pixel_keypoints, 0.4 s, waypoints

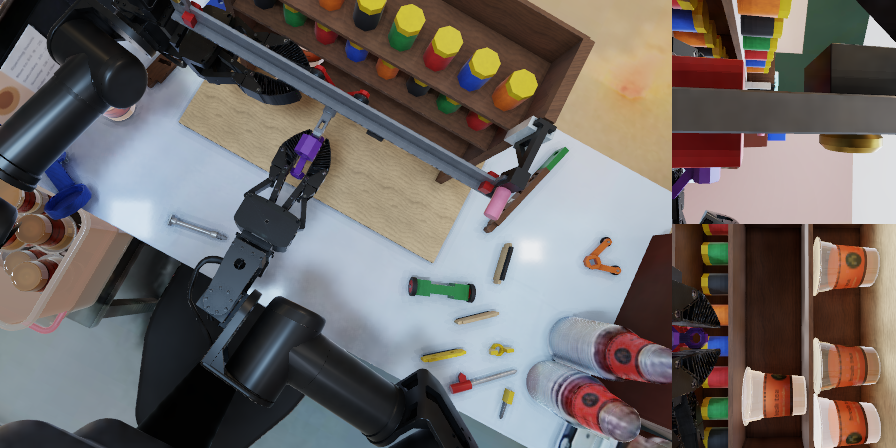R -30 -112 612, 47 -85 23, -87 -49 -4, 19. L -50 -185 557, 88 42 -21, -45 89 -11, 27. Camera 840, 9 -9 -99

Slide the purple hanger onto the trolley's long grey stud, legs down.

R441479500490377499478367501 L384238500458296503464275498
